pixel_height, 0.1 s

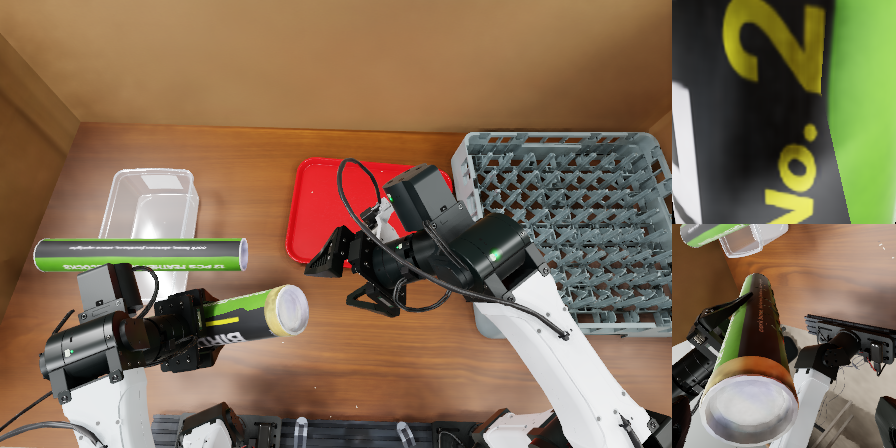R 4 534 145, -75 66 -8, 65 70 -29, 89. L -193 648 108, 35 89 30, -20 -24 95, 68. Camera 891, 1 91 41, 100 -1 0

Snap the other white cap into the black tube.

R334285356500500500501 L190308275510502516459
